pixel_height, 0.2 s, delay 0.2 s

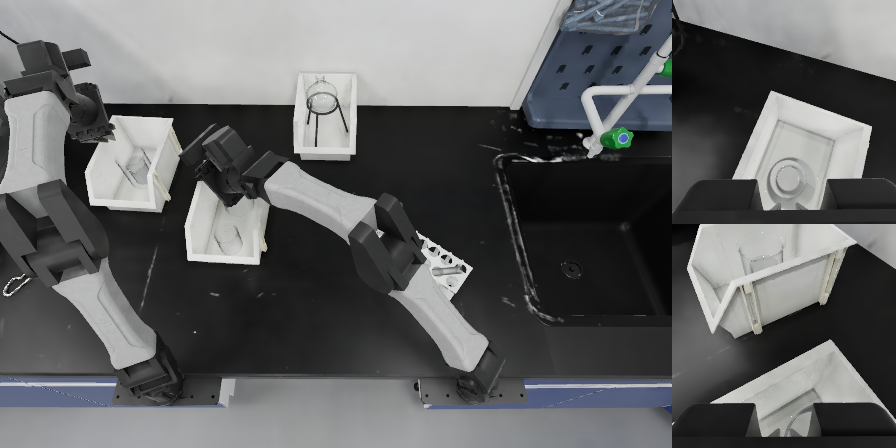R -252 746 521, -65 63 41, 54 0 84, 7. L -483 650 603, -15 78 61, 95 -4 29, 12. Camera 827, 0 86 52, 100 0 0

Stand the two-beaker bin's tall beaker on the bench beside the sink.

R222185142514499492493 L109138177500500500501
